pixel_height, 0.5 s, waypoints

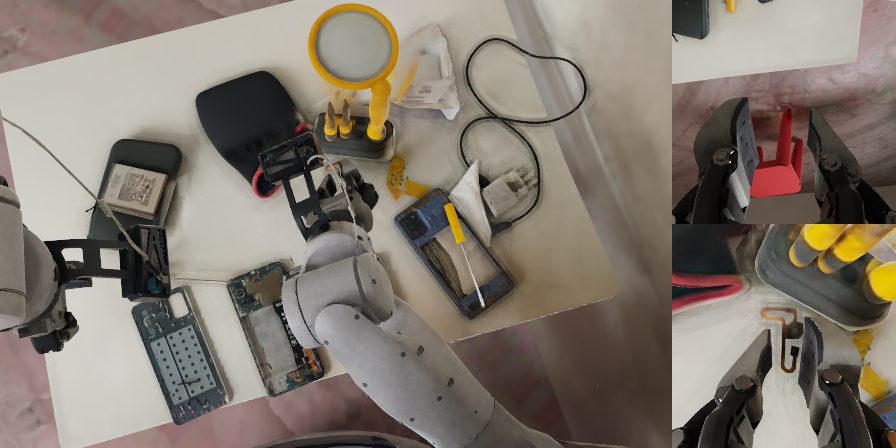R 5 1060 330, 0 66 75, 90 -33 28, 18. L -267 861 134, 0 100 0, 15 0 -99, 35. Camera 1084, 0 97 25, 100 0 0

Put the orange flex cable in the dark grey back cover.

R340178050502499501486 L067309223500500500501
